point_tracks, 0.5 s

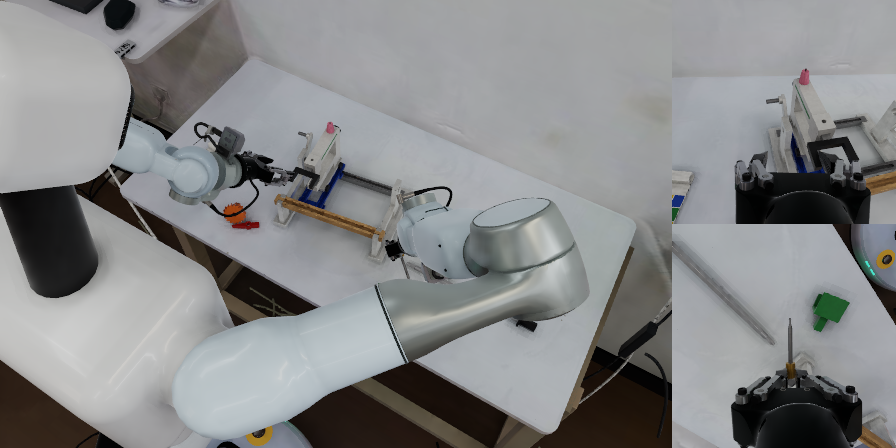R 139 60 1238, -5 18 98, -95 30 -10, 12. L -123 -130 1314, 48 -10 87, 80 47 -38, 71. Camera 1183, -2 -55 -84
0: (410.0, 243.5, 1.120)
1: (407.0, 249.3, 1.240)
2: (393.1, 253.8, 1.236)
10: (251.1, 168.7, 1.210)
11: (297.9, 176.5, 1.297)
12: (267.8, 159.2, 1.332)

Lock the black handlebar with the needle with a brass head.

0: (393.5, 227.3, 1.107)
1: (387.9, 221.8, 1.227)
2: (379.0, 224.2, 1.226)
10: (228.9, 173.3, 1.259)
11: (279.6, 177.1, 1.334)
12: (253.8, 156.8, 1.371)
